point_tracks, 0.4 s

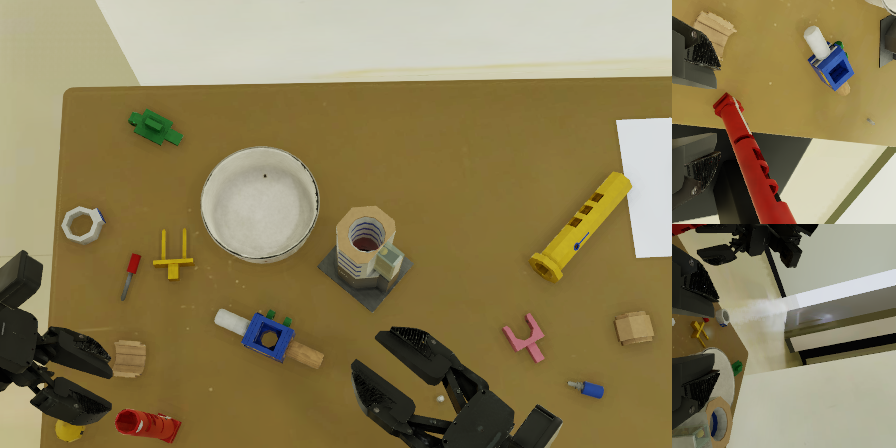R 41 144 919, -77 -57 28, 64 -67 39, 33. L -286 203 1032, 69 46 56, 18 65 -74, 42. Camera 1156, 0 -27 -96
0: (462.1, 425.0, 0.885)
1: (358.3, 372.6, 0.908)
2: (388.4, 337.4, 0.929)
10: (16.1, 352.4, 0.964)
11: (103.4, 408.9, 1.009)
12: (104.9, 369.0, 1.055)

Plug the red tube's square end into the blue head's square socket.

0: (462.0, 424.9, 0.885)
1: (358.0, 372.7, 0.908)
2: (388.4, 337.2, 0.929)
10: (13.8, 362.3, 0.971)
11: (97.8, 422.6, 1.011)
12: (109.6, 376.6, 1.050)
